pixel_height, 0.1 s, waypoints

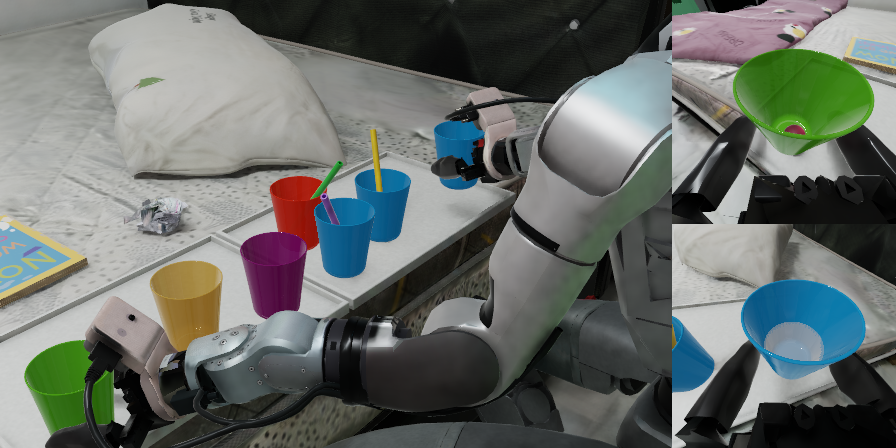R 177 426 972, -43 42 80, 87 -4 49, 63. L -231 468 510, -90 41 14, 15 -1 99, 76. Camera 513, 0 48 88, 100 0 0

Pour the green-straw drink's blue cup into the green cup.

R457177056499512505484 L085404050499501500501
